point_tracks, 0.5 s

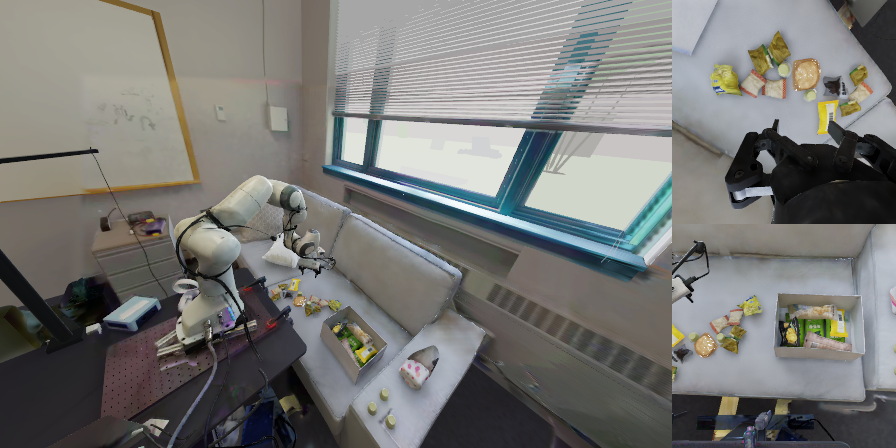R -179 348 1318, -13 90 42, -97 -20 11, 82. Camera 1075, 6 -89 -45
0: (310.7, 261.3, 1.267)
1: (316.6, 277.7, 1.312)
2: (302.0, 274.2, 1.323)

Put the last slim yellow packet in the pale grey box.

0: (295.9, 261.9, 1.360)
1: (303.0, 275.6, 1.418)
2: (288.6, 275.1, 1.408)
